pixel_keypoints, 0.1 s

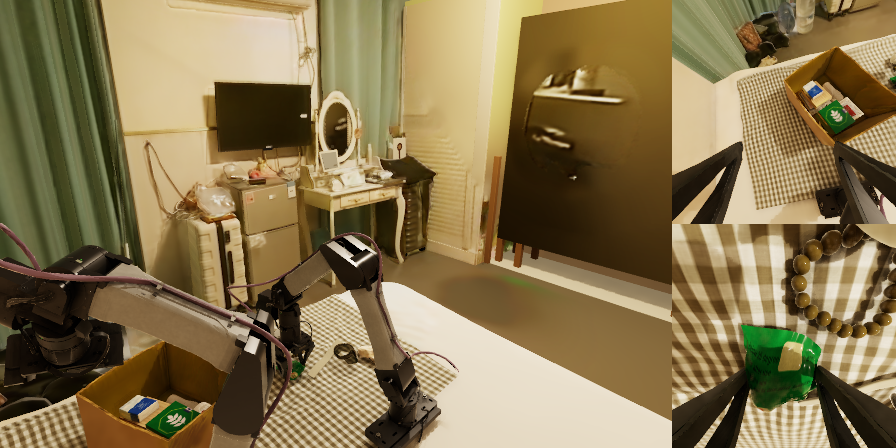R -122 403 1146, 2 95 31, 74 -22 64, 64. L -414 218 634, -40 56 73, 86 -3 50, 89. Camera 772, 0 -95 -32

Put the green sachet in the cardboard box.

R456640484446706488468688483 L230668500279698502191720498
